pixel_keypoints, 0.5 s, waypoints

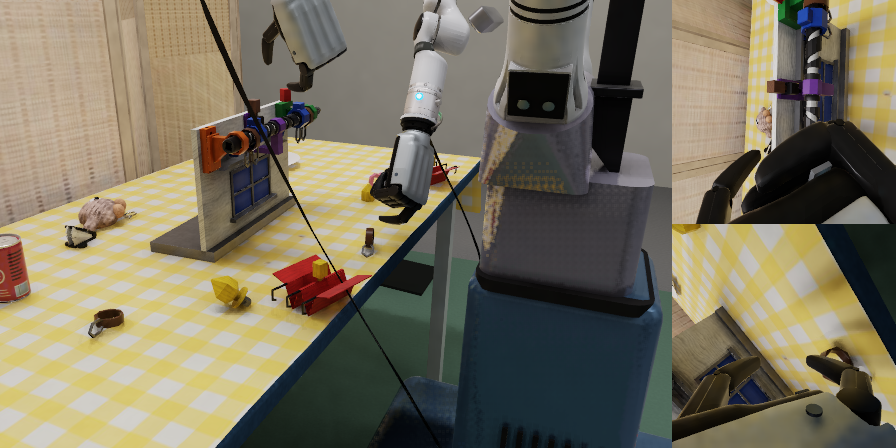R 73 -32 1011, -60 48 64, 22 87 -45, 41, tips -7 69 134, -6 130 141, -14 89 85, -32 88 81, -51 93 79. L -84 -227 877, -55 44 71, 66 75 4, 38, tips 13 66 135, 15 126 141, 20 86 84, 37 87 77, 55 94 72. Camera 391, 0 -93 -35

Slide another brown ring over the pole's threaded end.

R584409487544468492551509468t500500500i500501500m500500500l500500500 L487193500458299500431251500t500501500i500499500l500500500
